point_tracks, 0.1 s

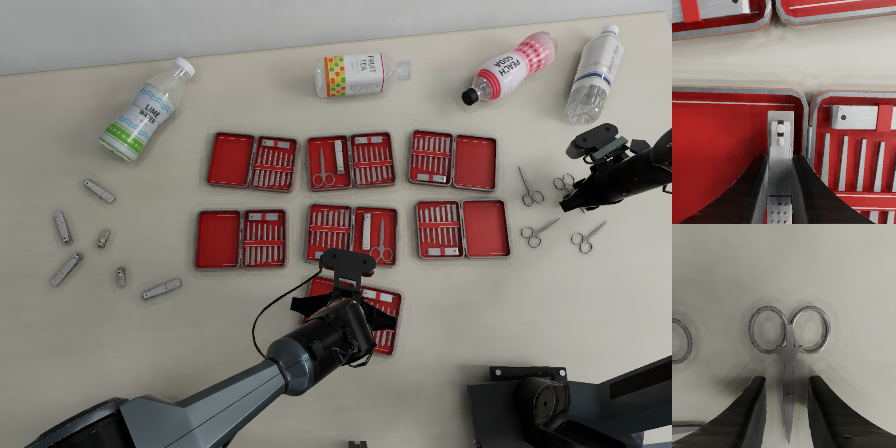R 455 -52 719, -4 18 98, 91 -41 11, 24. L 15 142 662, 4 8 100, 98 18 -6, 13. Camera 702, -1 -24 -97
0: (628.2, 177.3, 0.601)
1: (567.8, 201.0, 0.716)
2: (587.5, 191.5, 0.721)
10: (342.9, 317.1, 0.543)
11: (353.8, 307.9, 0.661)
12: (335.3, 304.3, 0.663)

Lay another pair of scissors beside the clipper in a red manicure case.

0: (624.3, 177.2, 0.606)
1: (565.1, 199.4, 0.722)
2: (584.9, 190.0, 0.727)
10: (341.6, 317.8, 0.550)
11: (347.4, 308.2, 0.669)
12: (336.2, 305.9, 0.670)
